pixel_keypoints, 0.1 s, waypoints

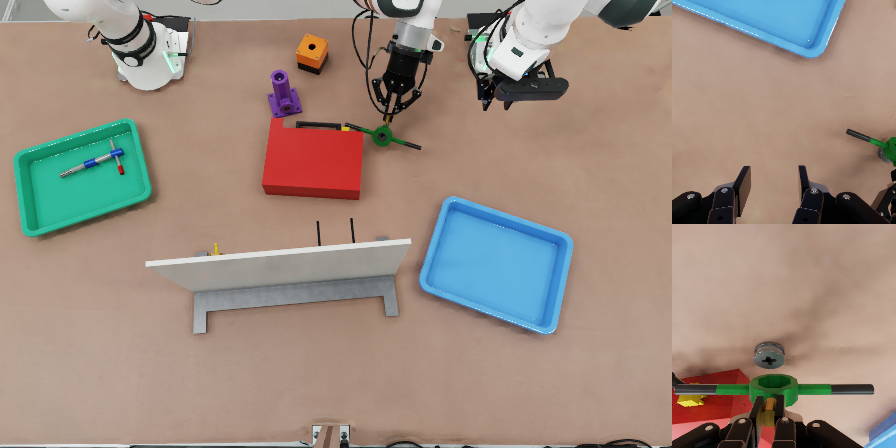R 139 -284 1120, -21 84 51, 94 31 -12, 15. L 353 -264 933, 1 33 94, -100 1 0, 44. Camera 1043, -1 -33 -94

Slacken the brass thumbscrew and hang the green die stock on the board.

R568273505552340504559344505 L681266500647322500673322500
